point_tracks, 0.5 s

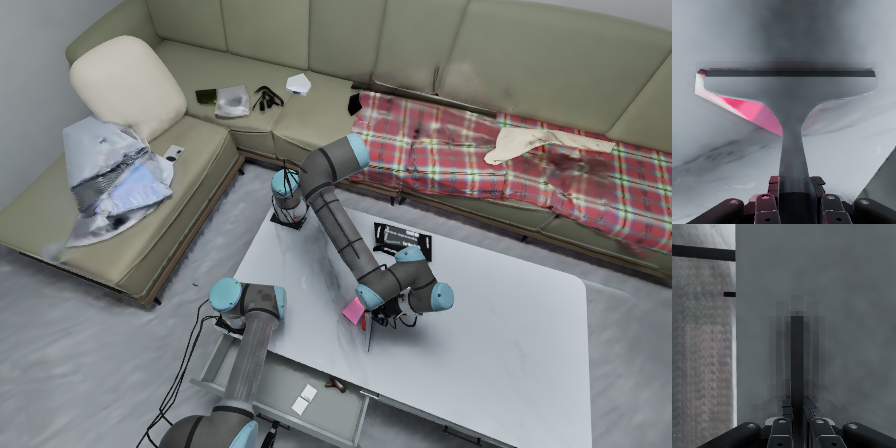R -225 753 1178, 33 -81 48, 1 -51 -86, 11. L 115 291 1093, -58 30 76, -18 86 -48, 28. Camera 1453, 0 -49 -87
0: (261.7, 462.2, 1.120)
1: (276.6, 424.4, 1.192)
2: (275.4, 424.8, 1.165)
10: (393.9, 303.8, 1.003)
11: (368.2, 314.5, 1.082)
12: (370.0, 300.7, 1.105)

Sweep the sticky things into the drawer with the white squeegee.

0: (261.7, 462.1, 1.120)
1: (276.4, 424.4, 1.187)
2: (275.6, 424.6, 1.170)
10: (381.7, 298.3, 1.010)
11: (358.3, 310.1, 1.088)
12: (357.8, 304.3, 1.097)
